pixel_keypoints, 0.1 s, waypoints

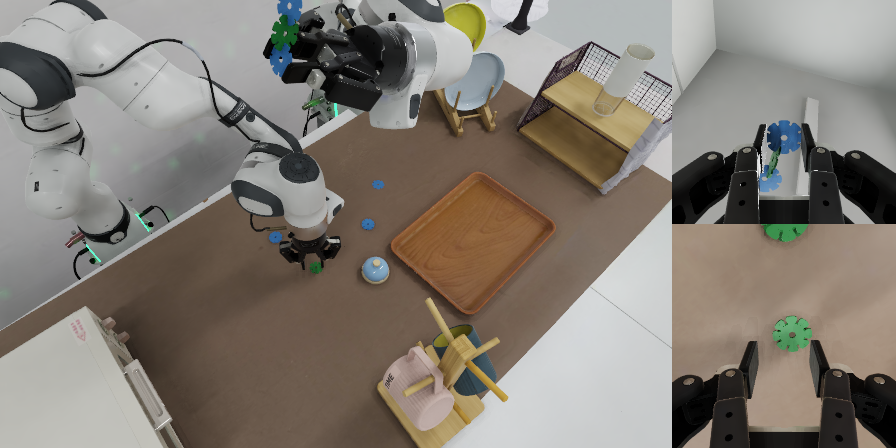R -56 94 1048, 2 56 83, 100 -9 3, 42. L -50 -163 434, -67 27 -69, 57 78 -24, 32. Camera 957, -1 -55 -83

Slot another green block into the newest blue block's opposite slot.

R477521514466562512495558514 L529263499459279510449256490
